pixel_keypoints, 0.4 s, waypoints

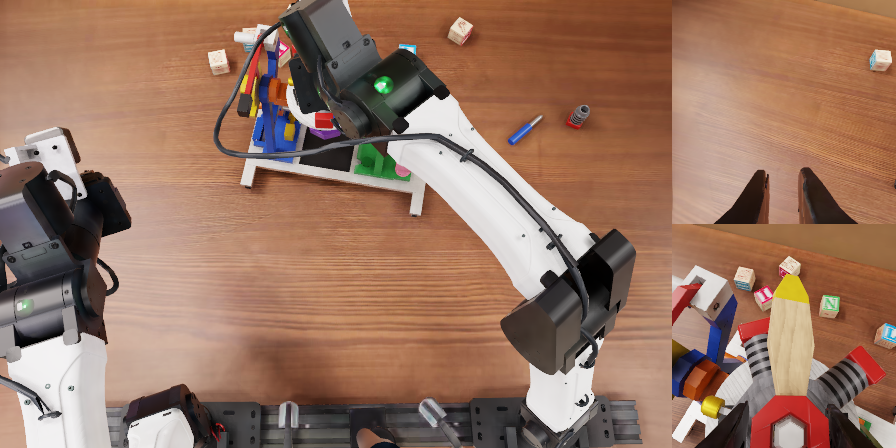R -14 -205 727, -18 -42 89, 96 -27 6, 37. L -310 -52 695, -24 -54 81, 95 -30 8, 16. Camera 886, -1 -30 -95

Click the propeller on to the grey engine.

R507283474469259475508245475 L239518500268431501236445500
